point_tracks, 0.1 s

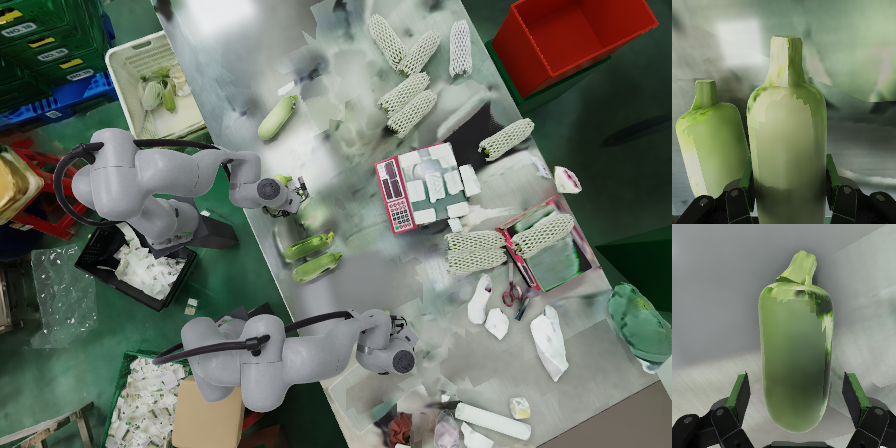R 194 443 1467, -2 10 99, 100 0 2, 87. L -211 -87 1506, -1 5 100, 40 92 -4, 59. Camera 1567, 1 -10 -100
0: (391.7, 346.4, 1.347)
1: (372.7, 339.7, 1.466)
2: (400.6, 339.5, 1.467)
10: (278.1, 198.3, 1.386)
11: (286.4, 211.1, 1.504)
12: (278.5, 192.7, 1.507)

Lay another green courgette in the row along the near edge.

0: (391.1, 344.2, 1.375)
1: (372.6, 337.7, 1.494)
2: (400.1, 337.5, 1.495)
10: (281.3, 200.4, 1.427)
11: (287.1, 209.7, 1.545)
12: (283.4, 201.0, 1.548)
